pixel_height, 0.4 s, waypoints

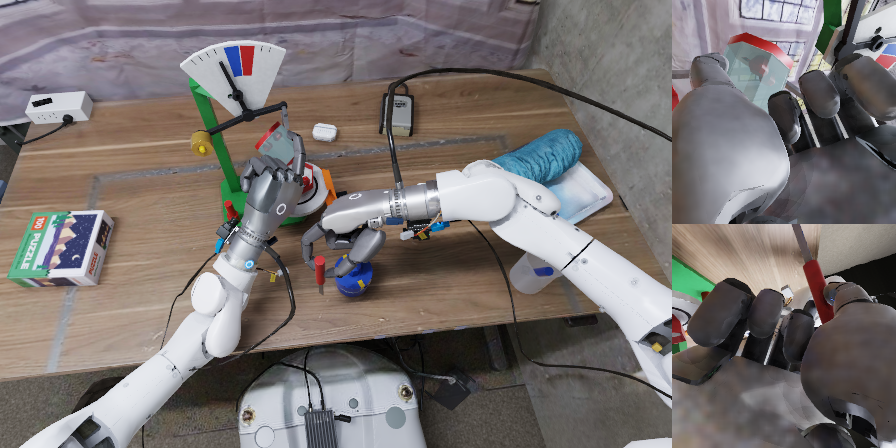R -24 605 264, -39 77 -51, 80 0 -60, 12, tips -40 -154 232, -40 -175 233, -14 -136 142, 7 -136 145, 23 -141 130. L -113 565 490, -24 -8 97, 60 -79 8, 59, tips -43 130 233, -43 205 234, -12 139 144, 10 141 147, 28 145 133. Camera 788, 0 86 50, 100 0 0

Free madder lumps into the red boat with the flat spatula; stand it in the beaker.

R321271183500500500488t500500500i500500500m500500500l500500500 L274149224496500493457t500500500i500500500r500500500
